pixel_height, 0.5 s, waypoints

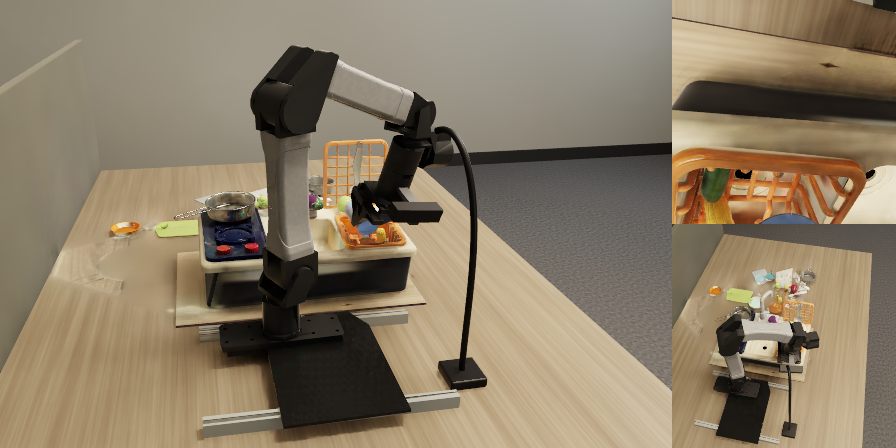R 64 458 1131, -25 95 18, -90 -15 -42, 44. Camera 597, 0 38 92, 100 -1 0

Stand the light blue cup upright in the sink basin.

R370211156505499495489
